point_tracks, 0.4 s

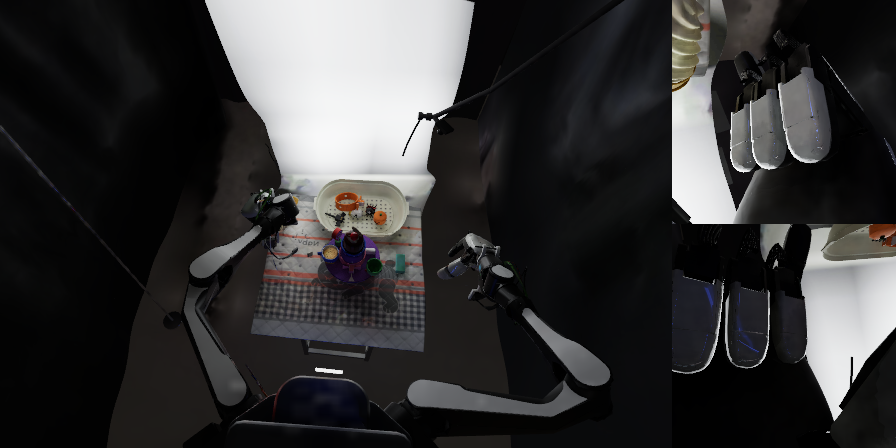R 324 114 1144, -75 8 65, -50 58 -65, 69, tips 33 120 73, 36 25 80, 22 74 7, 37 72 -7, 50 71 -23. L -192 -22 1294, 40 8 91, -90 -17 41, 77, tips 20 -123 81, 20 -19 83, 19 -76 9, 34 -74 0, 49 -77 -18. Camera 1162, 1 -52 -86
0: (490.7, 263.2, 1.066)
1: (453.5, 254.0, 1.173)
2: (443.6, 274.0, 1.115)
3: (0.033, 0.120, 0.073)
4: (0.036, 0.025, 0.080)
5: (0.022, 0.074, 0.007)
6: (0.037, 0.072, -0.007)
7: (0.050, 0.071, -0.023)
10: (255.6, 213.4, 1.184)
11: (264.9, 214.7, 1.314)
12: (289.9, 219.7, 1.274)
13: (0.020, -0.123, 0.081)
14: (0.020, -0.019, 0.083)
15: (0.019, -0.076, 0.009)
16: (0.034, -0.074, 0.000)
17: (0.049, -0.077, -0.018)

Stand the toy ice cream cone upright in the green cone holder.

0: (490.6, 263.3, 1.066)
1: (453.8, 253.4, 1.175)
2: (443.2, 274.8, 1.113)
3: (0.033, 0.119, 0.073)
10: (262.0, 214.2, 1.213)
11: (271.0, 215.4, 1.342)
12: (294.8, 220.2, 1.303)
14: (0.020, -0.018, 0.083)
